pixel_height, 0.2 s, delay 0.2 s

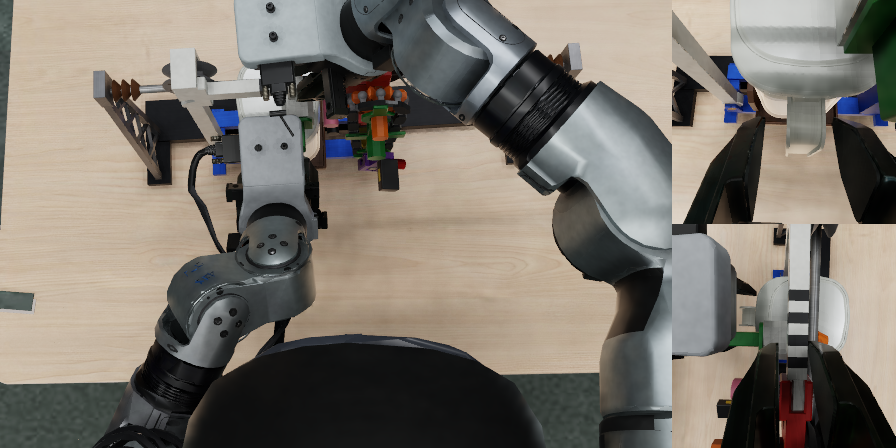R -26 581 226, -47 88 -3, -9 -2 100, 15. L -52 683 183, -4 72 69, 100 1 5, 38. Camera 821, 0 98 18, 100 0 0

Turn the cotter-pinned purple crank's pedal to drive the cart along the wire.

R317063272502500502499 L279181159501500498501
